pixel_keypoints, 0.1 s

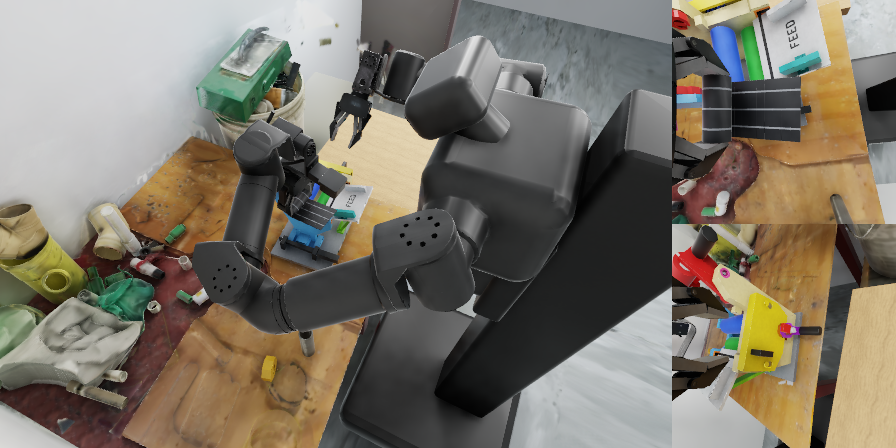R 17 -229 1133, -36 87 33, 91 40 -6, 45. L -95 -56 1014, -3 54 84, -57 68 -46, 70. Camera 1028, 0 -58 -82

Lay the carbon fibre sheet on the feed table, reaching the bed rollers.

R523312500497369500516381500 L466407530460474527479439525
